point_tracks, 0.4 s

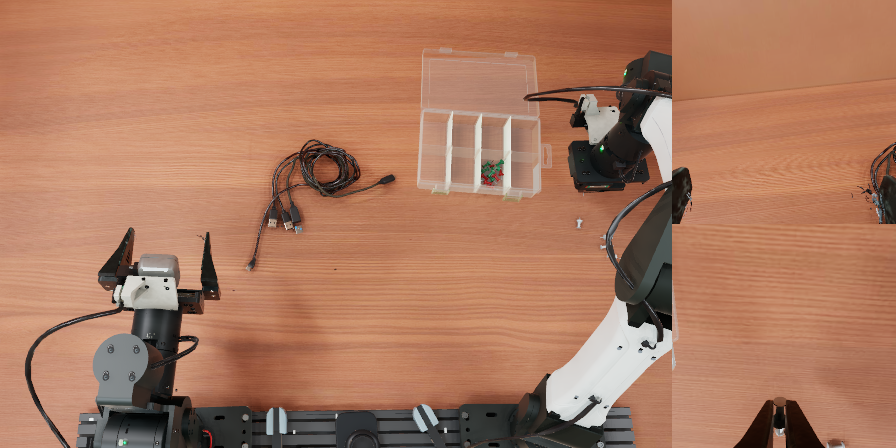R 389 -61 889, 0 34 94, 100 -2 0, 7. L -216 21 737, 2 -93 38, 99 6 11, 93. Camera 881, -1 -30 -96
0: (620.5, 150.3, 0.776)
1: (576.0, 185.5, 0.889)
2: (593.1, 185.2, 0.890)
10: (156.4, 332.0, 0.692)
11: (213.6, 242.5, 0.743)
12: (124.4, 237.1, 0.731)

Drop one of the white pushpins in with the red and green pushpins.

0: (624.5, 143.6, 0.768)
1: (581.6, 178.2, 0.882)
2: (594.5, 177.9, 0.882)
10: (156.4, 332.0, 0.692)
11: (213.5, 242.4, 0.743)
12: (124.3, 237.1, 0.731)
